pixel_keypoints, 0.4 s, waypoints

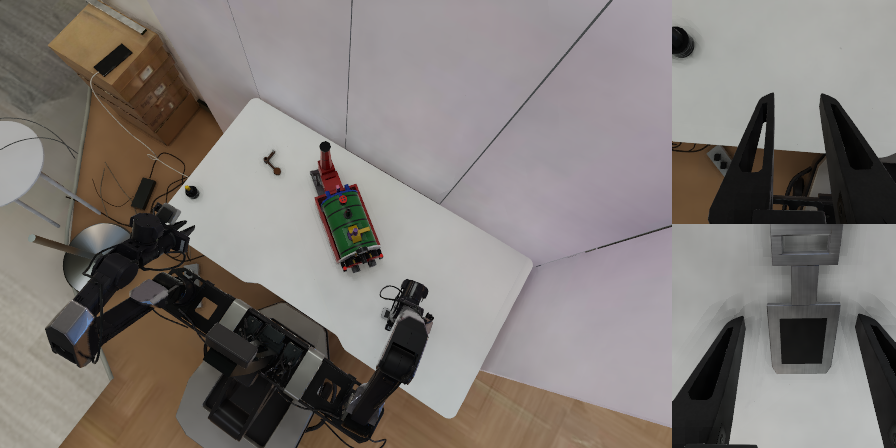R 191 300 1272, 0 26 97, -36 90 -24, 59. L -415 6 1092, 31 -38 87, 88 46 -12, 26. Camera 1323, 0 -26 -97

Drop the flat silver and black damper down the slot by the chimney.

R564635503561622502554653504 L322531500360510499345497500
